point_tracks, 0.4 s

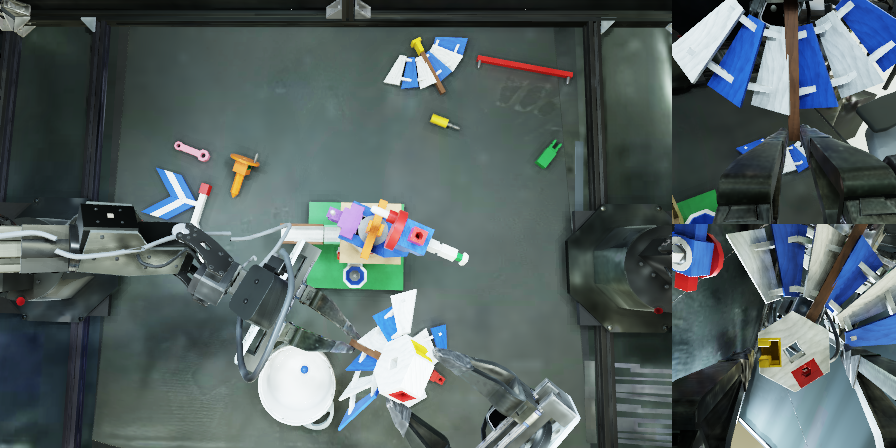R 77 147 378, -75 -63 21, -58 77 25, 60. L 14 136 481, 86 50 12, -46 85 -24, 8. Camera 694, -2 -9 -100
0: (529.0, 482.4, 0.353)
1: (446.9, 353.4, 0.368)
2: (392.3, 411.8, 0.388)
10: (258.0, 291.1, 0.466)
11: (342.6, 351.1, 0.477)
12: (353.4, 329.3, 0.484)

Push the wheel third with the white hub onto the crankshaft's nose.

0: (523.7, 477.3, 0.351)
1: (442.0, 347.3, 0.366)
2: (386.9, 406.6, 0.386)
10: (257.9, 291.3, 0.467)
11: (344.1, 348.0, 0.478)
12: (351.9, 332.3, 0.483)
